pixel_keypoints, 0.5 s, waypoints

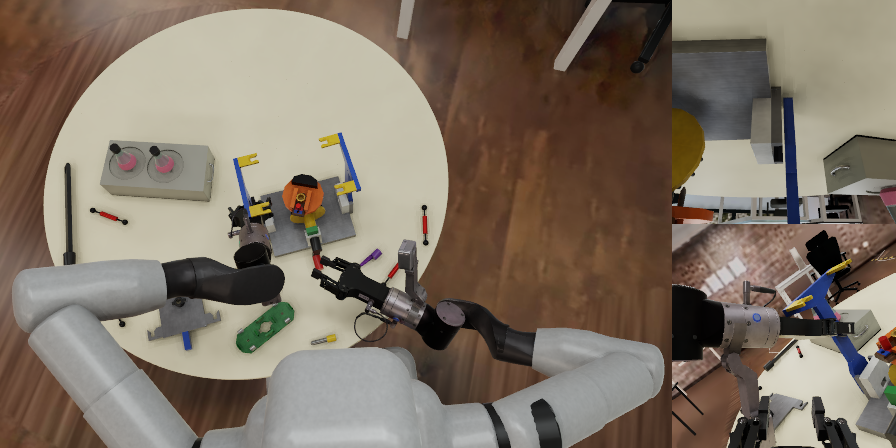R -24 89 1012, -89 -43 13, 36 -52 77, 36. L -187 -44 1114, -19 -48 86, -96 26 -7, 10. Camera 1176, -2 -33 -94

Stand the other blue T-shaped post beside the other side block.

R542607499482580497494554502 L420509500412470501421467500
